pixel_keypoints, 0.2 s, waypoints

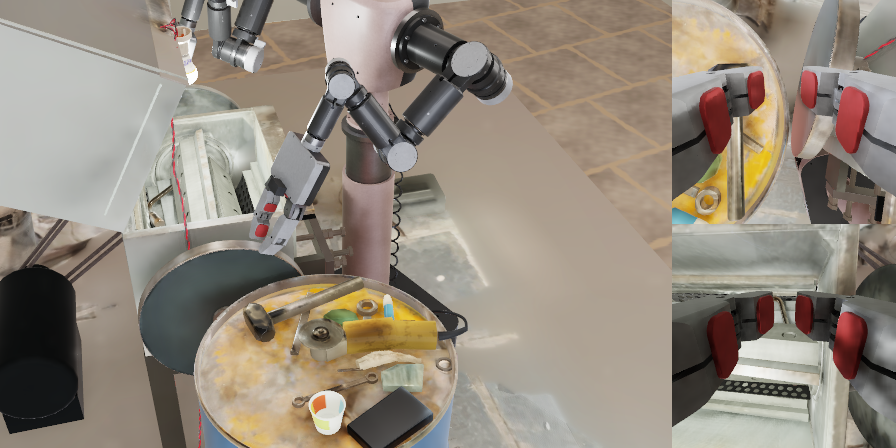R -506 -316 2426, -34 85 39, -28 -49 83, 24. L -171 45 1926, -44 81 38, -42 -56 71, 40. Base. Head -10 60. Camera 1378, 0 -79 -61

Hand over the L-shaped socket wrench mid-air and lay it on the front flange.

R339286501328346503327339500 L446463500420517499428537502 B500500500
